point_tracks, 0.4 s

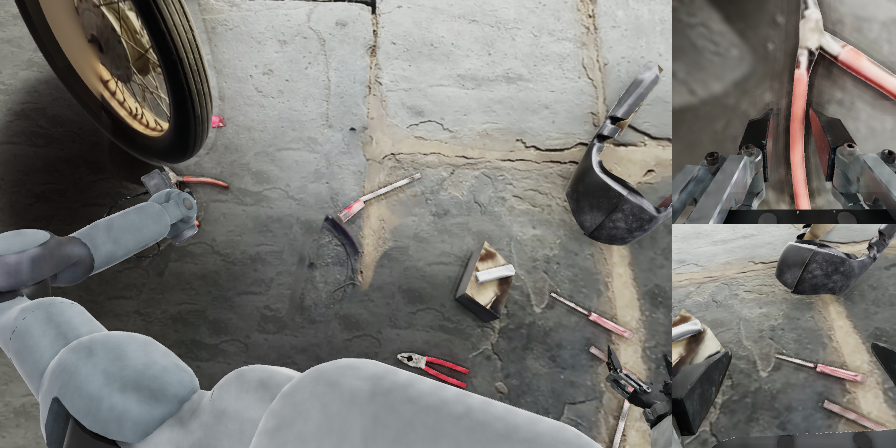R 557 235 904, 12 -60 79, 99 16 -3, 101. L -407 -61 1259, -26 -13 96, 84 -51 16, 27. Camera 1207, 0 -29 -96
0: (662.5, 408.8, 0.810)
1: (603.5, 344.8, 0.906)
2: (669.3, 355.9, 0.902)
10: (176.0, 205.0, 1.144)
11: (186.7, 196.0, 1.263)
12: (170.4, 205.2, 1.255)

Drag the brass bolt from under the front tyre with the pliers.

0: (662.5, 408.7, 0.810)
1: (603.6, 344.8, 0.906)
2: (669.4, 356.0, 0.902)
10: (193.6, 225.9, 1.156)
11: (194.5, 205.4, 1.262)
12: (178.3, 215.2, 1.254)
